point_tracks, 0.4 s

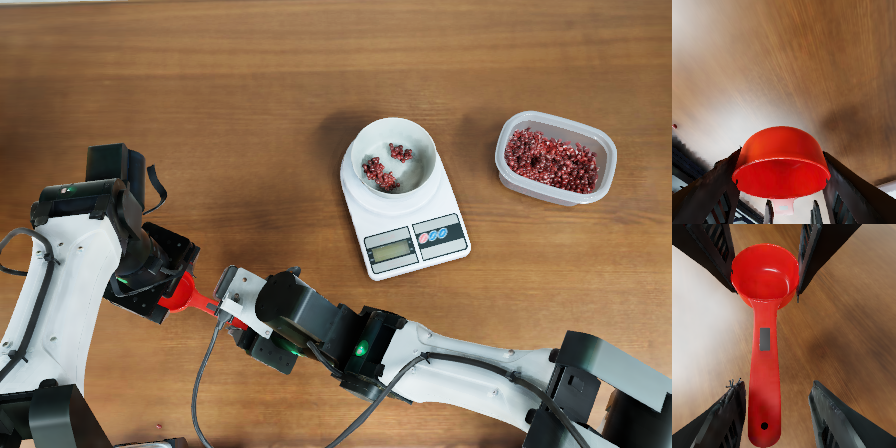R -114 117 830, -67 -5 74, 40 -87 30, 42. L -208 85 830, 12 40 91, 40 -86 32, 57. Camera 904, -2 -34 -94
0: (305.9, 331.7, 0.741)
1: (235.7, 338.0, 0.821)
2: (257.0, 293.9, 0.840)
10: (136.0, 257.6, 0.721)
11: (187.8, 263.8, 0.842)
12: (158.6, 317.6, 0.818)

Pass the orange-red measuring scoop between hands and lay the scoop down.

0: (304.4, 333.9, 0.742)
1: (236.3, 337.1, 0.823)
2: (251.9, 302.7, 0.838)
10: (135.6, 257.4, 0.721)
11: (186.9, 264.9, 0.842)
12: (159.3, 315.9, 0.818)
